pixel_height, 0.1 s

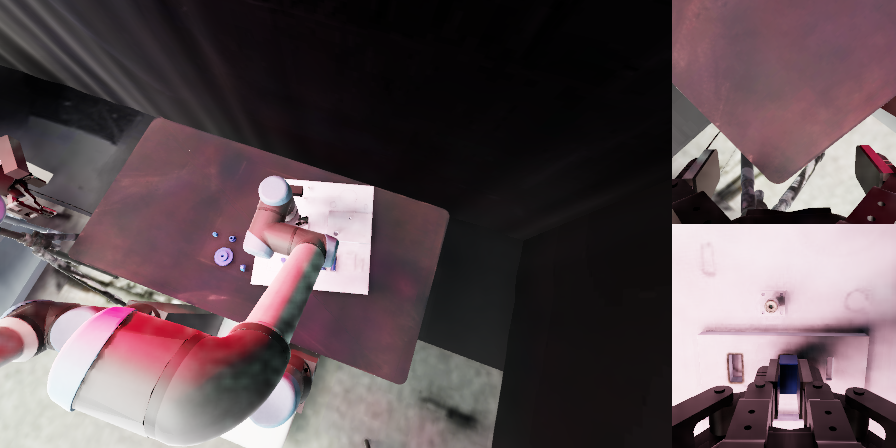R -147 936 291, 0 100 0, 100 0 -9, 11. L -723 679 281, 0 100 0, 51 0 -86, 85. Camera 976, 0 95 30, 100 0 0

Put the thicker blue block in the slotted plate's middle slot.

R291226040500500500514 L046198298
